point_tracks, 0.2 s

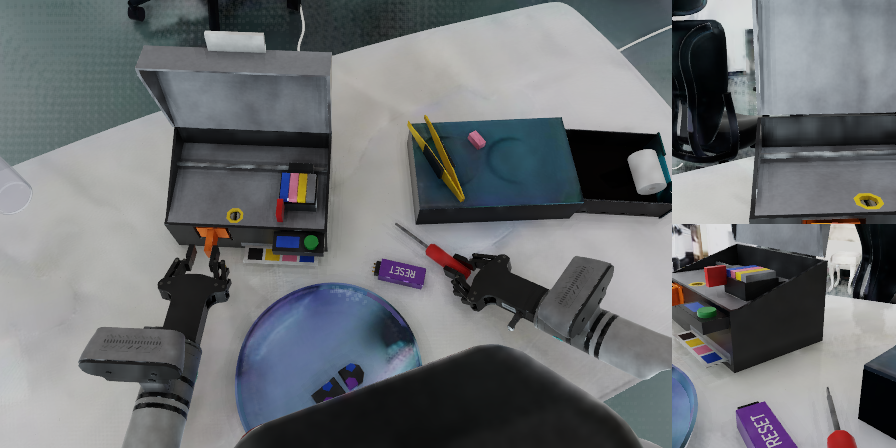R 179 64 743, -67 -33 67, 65 -70 31, 20. L -181 45 685, 4 -76 65, 100 4 -2, 27. Camera 725, 0 -42 -91
0: (534.1, 303.0, 0.663)
1: (450.3, 277.7, 0.737)
2: (465.7, 258.1, 0.749)
10: (180.9, 337.0, 0.607)
11: (219.8, 258.0, 0.685)
12: (185.2, 256.4, 0.686)

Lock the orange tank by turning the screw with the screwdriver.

0: (531.4, 304.2, 0.668)
1: (451.1, 275.1, 0.744)
2: (461.5, 262.2, 0.752)
10: (180.7, 336.9, 0.607)
11: (219.9, 257.8, 0.685)
12: (184.7, 256.3, 0.685)
